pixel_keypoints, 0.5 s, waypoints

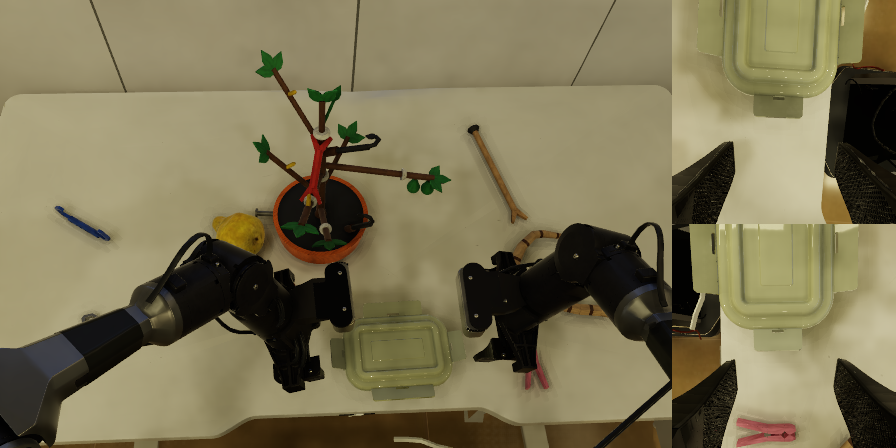R 185 134 793, -33 46 82, -6 -88 47, 65. L -31 154 777, 32 48 82, 12 83 -54, 65. Camera 855, 3 -50 -86

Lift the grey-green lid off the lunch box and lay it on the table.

R701607500651714496639614501 L445629499485730501480627501
